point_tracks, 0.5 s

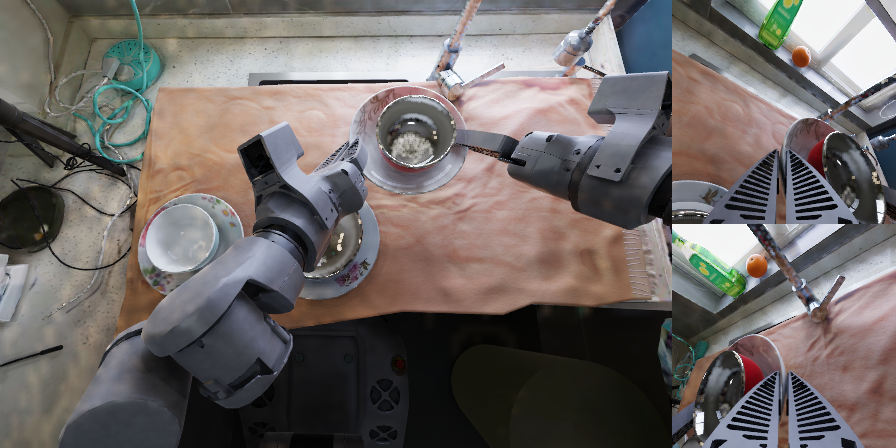R 195 -131 450, -44 -42 79, 83 15 54, 9. L 28 -121 456, 34 -59 73, 80 -23 -56, 9. Camera 516, -2 -24 -97
0: (538.9, 157.5, 0.355)
1: (456.2, 136.3, 0.443)
2: (467.2, 141.9, 0.458)
10: (326.5, 184.5, 0.368)
11: (361.8, 143.0, 0.448)
12: (346.7, 149.9, 0.463)

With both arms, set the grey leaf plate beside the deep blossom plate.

0: (620.2, 249.8, 0.336)
1: (518.7, 209.4, 0.427)
2: (525.3, 211.9, 0.438)
10: (394.0, 269.6, 0.347)
11: (417.1, 211.6, 0.428)
12: (404.4, 214.8, 0.440)
